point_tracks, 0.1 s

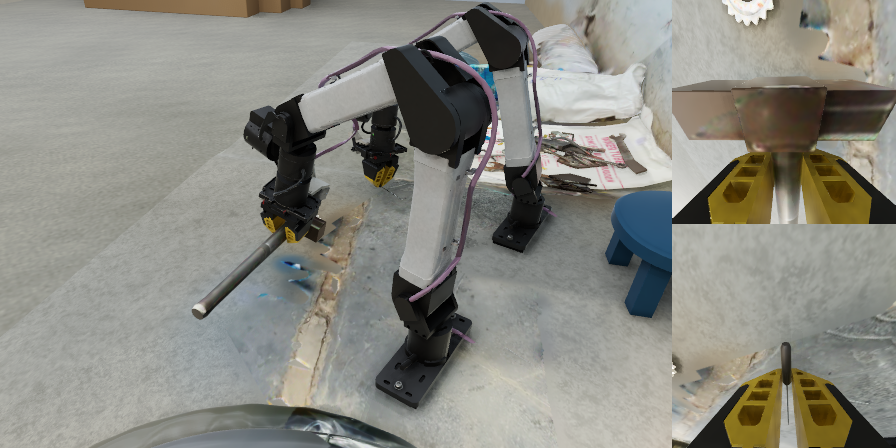R 102 -100 1166, -5 88 47, 86 -21 48, 8. L -92 17 886, -18 73 66, 87 43 -25, 20. Camera 583, 0 -84 -54
0: (383.2, 133.0, 1.110)
1: (373.8, 182.8, 1.159)
2: (383.4, 180.9, 1.173)
10: (293.1, 181.2, 0.807)
11: (294.4, 238.5, 0.881)
12: (275.7, 228.7, 0.891)

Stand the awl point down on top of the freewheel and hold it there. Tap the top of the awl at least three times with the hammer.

0: (378.5, 128.2, 1.108)
1: (370.6, 176.9, 1.166)
2: (377.6, 175.4, 1.174)
10: (297.0, 197.4, 0.808)
11: (304.0, 257.3, 0.870)
12: (294.2, 254.3, 0.877)
